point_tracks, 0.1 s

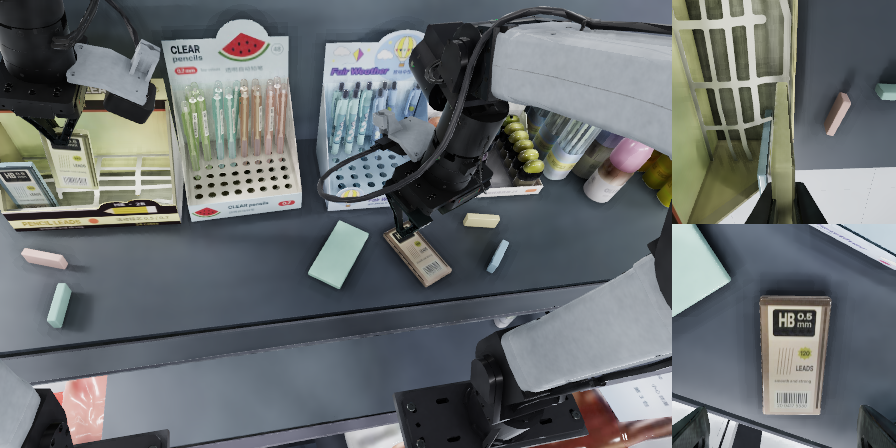R 111 -10 604, -13 55 82, 81 -42 41, 67. L -298 -101 511, -26 56 79, 14 83 -55, 9. Camera 554, 9 -57 -82
0: (454.6, 152.2, 0.505)
1: (396.9, 230.4, 0.586)
2: (447.2, 202.1, 0.622)
10: (33.1, 32.9, 0.417)
11: (58.1, 140.5, 0.503)
12: (62.9, 121.4, 0.519)

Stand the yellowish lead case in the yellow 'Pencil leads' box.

0: (458.1, 155.2, 0.503)
1: (402.0, 235.8, 0.582)
2: (453.6, 207.6, 0.617)
10: (33.5, 50.3, 0.435)
11: (54.4, 146.4, 0.524)
12: (57.6, 133.2, 0.535)
